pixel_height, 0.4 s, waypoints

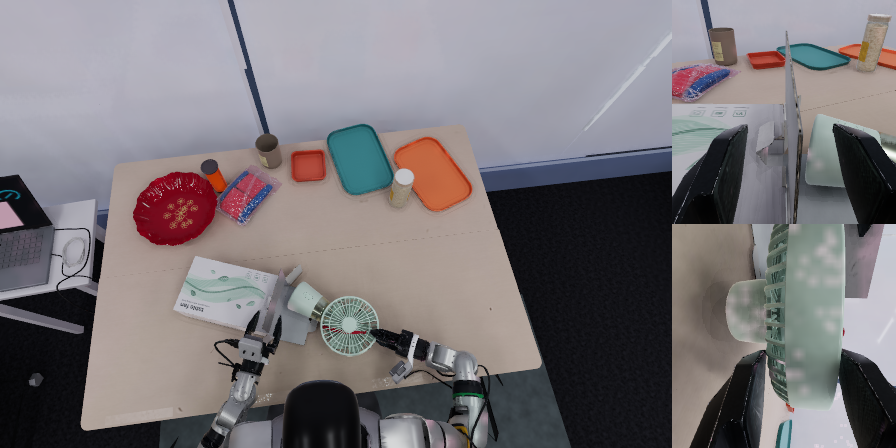R 82 995 140, -92 20 34, -18 -98 7, 38. L -176 938 175, 24 6 97, 97 0 -24, 49. Camera 1076, -1 91 41, 100 1 0

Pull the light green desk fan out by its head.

R375335081500500500462 L270309188501515518514
